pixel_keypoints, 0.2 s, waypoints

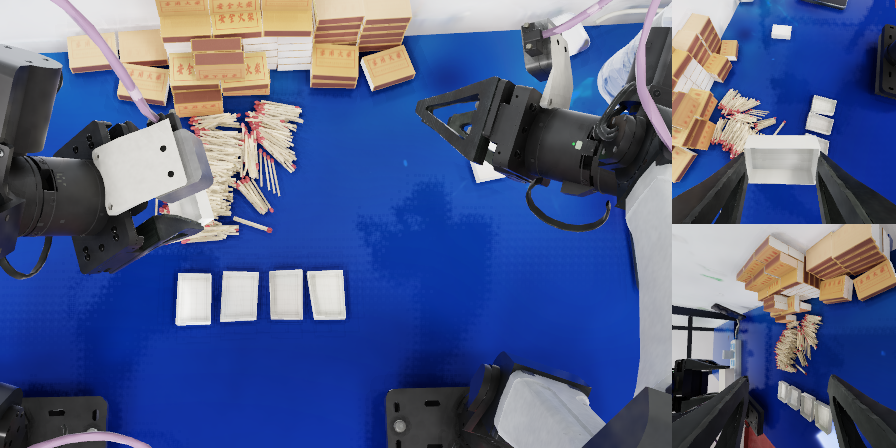R 96 -92 728, -80 -27 54, 53 11 84, 57. L -131 -20 699, 62 0 78, 32 92 -25, 48. Camera 852, 10 -24 -97

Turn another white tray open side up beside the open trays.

R771405523636366576689374543 L229513541309589569296488561
